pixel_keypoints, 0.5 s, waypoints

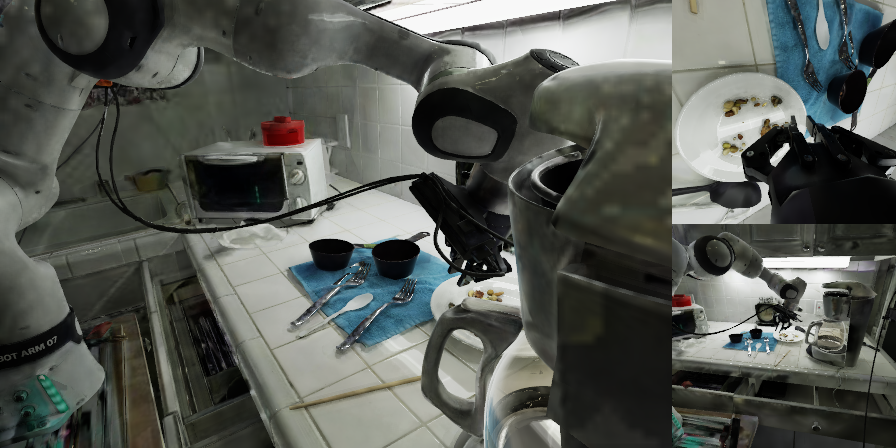R 203 81 637, -8 72 69, -37 -67 65, 24. Camera 374, -7 -93 -36

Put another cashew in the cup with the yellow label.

R652520515636612510620578515
